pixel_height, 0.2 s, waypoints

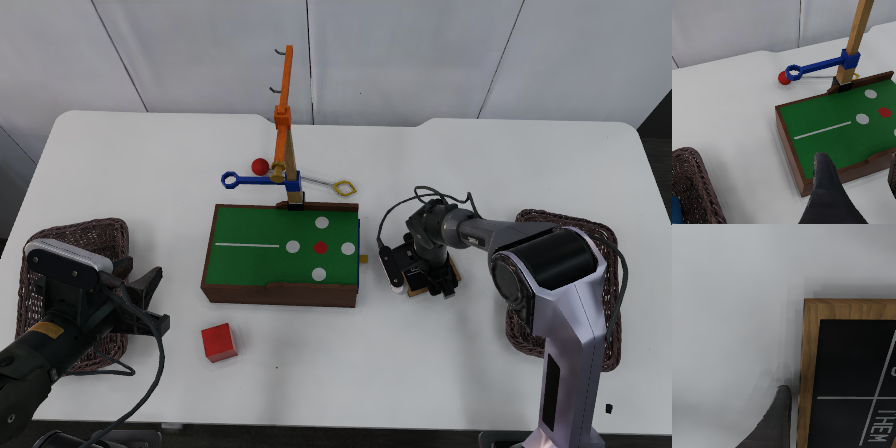R 191 867 371, 18 98 5, -33 1 94, 82. L -249 564 238, 27 53 81, 95 0 -32, 35. Camera 884, 1 88 48, 100 -1 0

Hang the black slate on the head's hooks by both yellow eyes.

R430270016500501500459 L139272320500500500501
